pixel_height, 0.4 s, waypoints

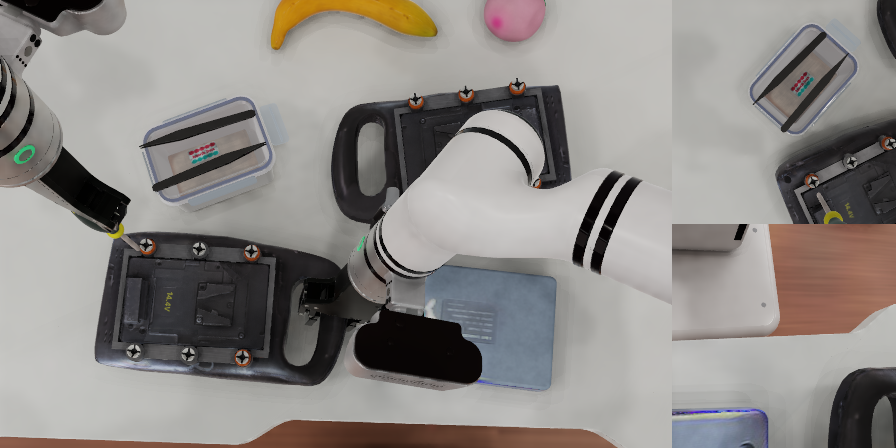R -54 757 120, -36 93 -13, -93 -34 11, 34. L -222 552 171, -3 100 0, 89 2 -46, 19. Camera 800, -6 96 27, 100 7 0

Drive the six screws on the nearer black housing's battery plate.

R332316043500500500466 L101201238501478500481
